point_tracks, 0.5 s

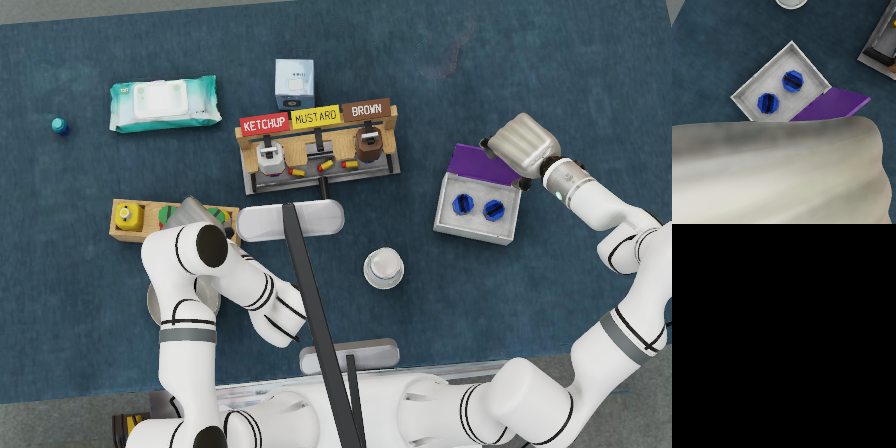R 289 -94 1427, -22 42 88, -60 -77 22, 50, tips -20 90 127, -33 136 146, -32 81 87, -42 81 67, -56 83 54. L -215 -8 1478, 25 -17 95, -80 -59 10, 35, tips -3 93 122, 13 128 146, 18 80 84, 35 78 77, 50 82 63. Camera 1569, 0 -19 -98
0: (535.8, 132.9, 1.321)
1: (519.0, 184.8, 1.419)
2: (492.4, 153.6, 1.434)
3: (-0.020, 0.090, 0.127)
4: (-0.033, 0.136, 0.146)
5: (-0.032, 0.081, 0.087)
6: (-0.042, 0.081, 0.067)
7: (-0.056, 0.083, 0.054)
10: (185.7, 231.5, 1.363)
11: (202.1, 210.3, 1.481)
12: (226.4, 228.5, 1.475)
13: (-0.003, 0.093, 0.122)
14: (0.013, 0.128, 0.146)
15: (0.018, 0.080, 0.084)
16: (0.035, 0.078, 0.077)
17: (0.050, 0.082, 0.063)

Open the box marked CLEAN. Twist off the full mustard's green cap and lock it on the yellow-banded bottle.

0: (545.5, 165.2, 1.339)
1: (509.0, 208.0, 1.437)
2: (497.0, 171.5, 1.450)
3: (-0.020, 0.090, 0.126)
4: (-0.033, 0.137, 0.146)
10: (178.1, 223.7, 1.369)
11: (211.6, 215.4, 1.482)
12: (217.4, 224.8, 1.479)
